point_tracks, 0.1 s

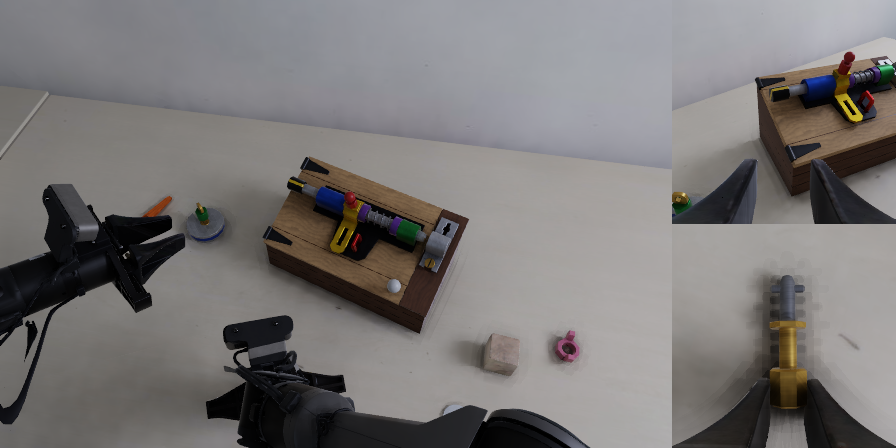R -77 221 687, -9 23 97, 98 -15 12, 18. L -210 12 643, 76 -34 55, 62 63 -46, 29. Camera 697, 0 -60 -80
0: (275.8, 398.7, 0.571)
1: (264.2, 393.1, 0.685)
2: (292.4, 387.7, 0.689)
10: (66.1, 272.1, 0.576)
11: (176.8, 246.9, 0.631)
12: (158.1, 221.5, 0.654)

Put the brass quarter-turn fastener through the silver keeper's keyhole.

0: (274.1, 397.3, 0.570)
1: (268.8, 390.5, 0.685)
2: (283.8, 387.7, 0.687)
10: (66.1, 272.0, 0.576)
11: (176.9, 247.0, 0.631)
12: (158.2, 221.6, 0.654)
